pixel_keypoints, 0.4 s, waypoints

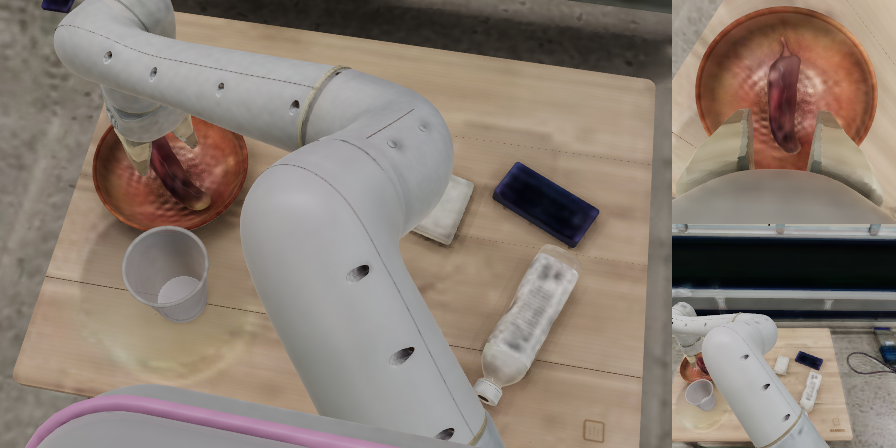R -229 -96 1131, -3 41 91, 83 -50 25, 64. Camera 1068, 0 -41 -91

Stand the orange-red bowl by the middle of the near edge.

R424296487372373475421368485
